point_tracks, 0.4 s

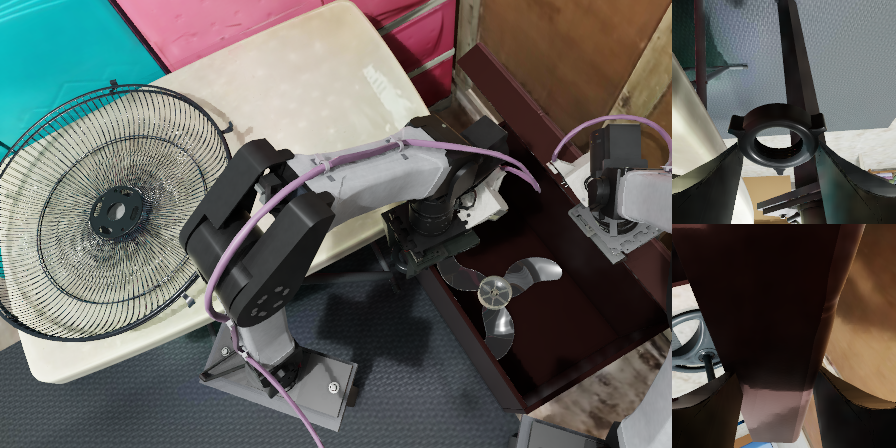R 471 30 787, 52 16 84, 72 -61 -33, 48. L 106 48 756, 11 46 88, 41 79 -46, 53. Camera 1473, -17 -36 -92
0: (634.4, 231.7, 0.687)
1: (616.4, 256.0, 0.799)
2: (656.6, 230.2, 0.776)
10: (407.1, 218.8, 0.650)
11: (418.0, 276.1, 0.739)
12: (394.7, 236.4, 0.773)

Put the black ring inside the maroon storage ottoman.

0: (634.4, 231.7, 0.687)
1: (618.0, 255.1, 0.798)
2: (654.7, 231.5, 0.777)
10: (413.6, 260.4, 0.669)
11: (412.9, 301.0, 0.767)
12: (404.2, 282.7, 0.782)
